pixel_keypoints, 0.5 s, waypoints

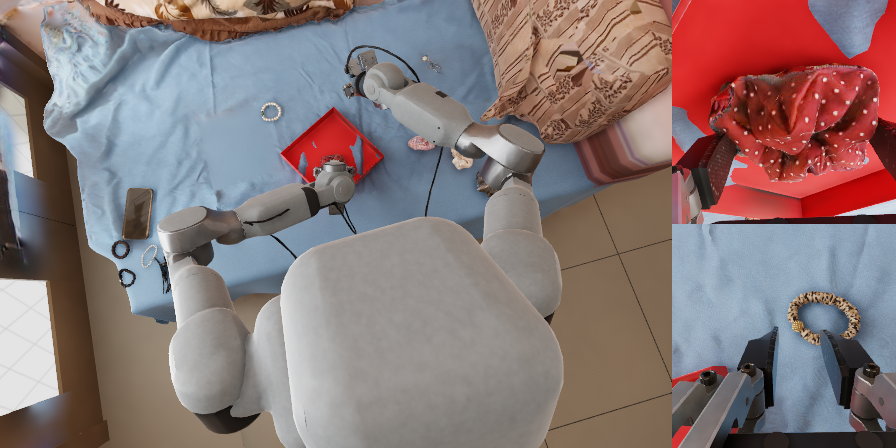R 46 -435 1172, -21 -28 94, 91 -42 8, 30. L -5 -179 1172, 0 -33 95, -100 1 0, 76. Camera 1137, 0 -19 -98

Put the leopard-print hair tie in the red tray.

R518300548501308543517298544 L498423468480413471517413471
